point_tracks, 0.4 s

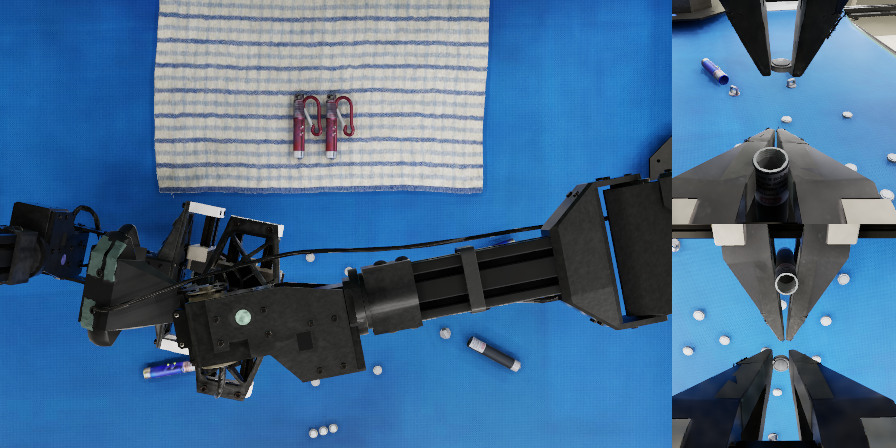R -80 71 734, 1 -1 100, 19 -98 -1, 7. L -72 69 788, 98 20 2, -20 98 0, 0. Camera 860, 1 0 -100
0: (234.2, 313.9, 0.614)
1: (249.9, 311.8, 0.734)
2: (255.3, 283.9, 0.734)
10: (151.6, 267.8, 0.785)
11: (264.4, 300.7, 0.788)
12: (268.4, 281.7, 0.788)

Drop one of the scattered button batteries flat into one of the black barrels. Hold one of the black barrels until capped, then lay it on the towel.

0: (260.3, 287.7, 0.615)
1: (272.3, 287.0, 0.736)
2: (275.6, 263.1, 0.735)
